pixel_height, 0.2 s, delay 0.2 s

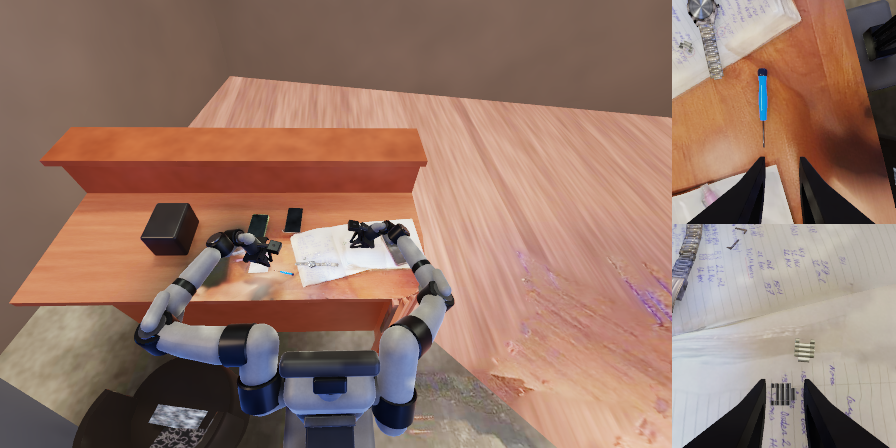R 88 1007 684, -67 74 -2, -3 0 100, 24. L -235 942 552, 41 91 -10, -24 0 -97, 21. Camera 1042, 1 79 62, 100 -2 0

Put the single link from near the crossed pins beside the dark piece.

R353241059500500500499 L269263100500500500501
